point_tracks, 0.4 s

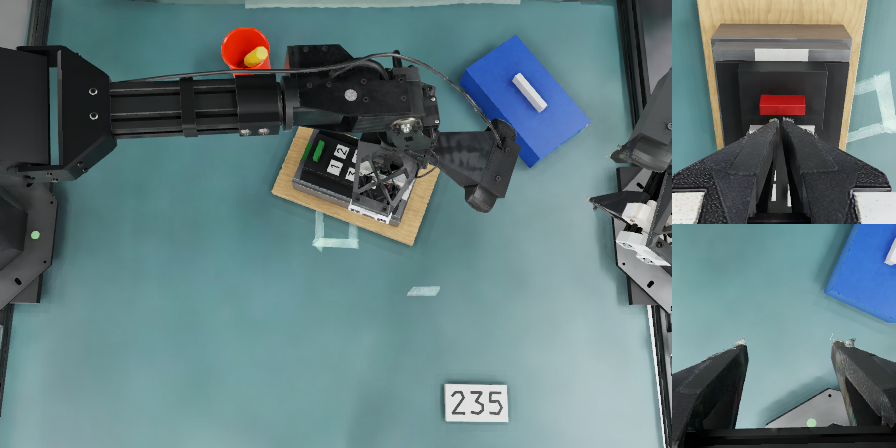R 278 -44 595, -37 -9 92, 48 -87 11, 45. L 61 -64 705, 2 21 98, -36 92 -19, 0. Camera 769, -1 -21 -98
0: (729.2, 183.0, 0.484)
1: (597.7, 208.3, 0.591)
2: (625.4, 152.2, 0.598)
10: (394.6, 135.2, 0.588)
11: (384.3, 178.4, 0.703)
12: (389.9, 163.4, 0.707)

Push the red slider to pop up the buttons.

0: (729.5, 182.7, 0.483)
1: (597.9, 208.1, 0.591)
2: (625.6, 152.2, 0.598)
10: (393.0, 136.3, 0.591)
11: (381.7, 179.2, 0.707)
12: (387.4, 164.3, 0.710)
